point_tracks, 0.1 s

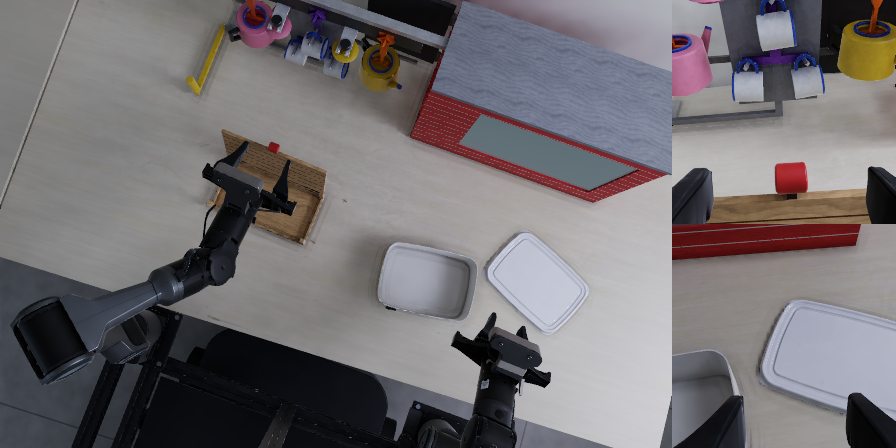R 289 176 1040, 32 -61 72, 91 41 -5, 48. L -120 -113 1055, 36 -82 44, 92 40 0, 74. Camera 1232, 0 -12 -99
0: (496.9, 384.7, 0.953)
1: (487.6, 319.5, 1.041)
2: (524.4, 336.3, 1.038)
10: (236.0, 215.4, 1.001)
11: (291.1, 169.6, 1.055)
12: (241.0, 147.7, 1.055)

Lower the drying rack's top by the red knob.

0: (496.9, 384.6, 0.953)
1: (487.9, 319.5, 1.041)
2: (524.2, 336.1, 1.038)
10: (243.4, 206.0, 1.018)
11: (296.8, 161.6, 1.073)
12: (247.5, 142.2, 1.078)
